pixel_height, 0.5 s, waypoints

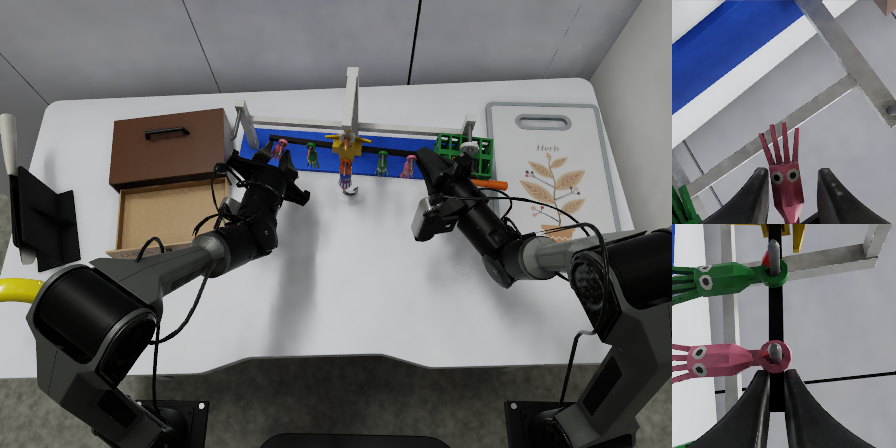R 116 687 414, -55 7 83, 10 -98 15, 7. L -134 703 440, 5 38 93, -79 -55 27, 26. Camera 844, -4 92 40, 100 4 0

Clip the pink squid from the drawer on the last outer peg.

R424158156500500500493 L273167139500500500499
